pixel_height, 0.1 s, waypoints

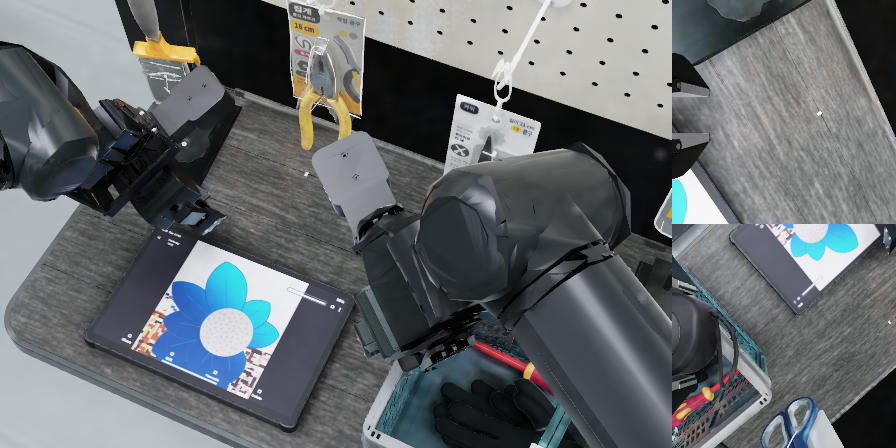R 71 737 370, 10 94 32, 90 -22 38, 59. L -151 893 594, 37 89 27, 57 1 -82, 28. Camera 943, 0 84 54, 100 0 0

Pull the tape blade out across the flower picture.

R379317213508564520459 L199220053500501500489
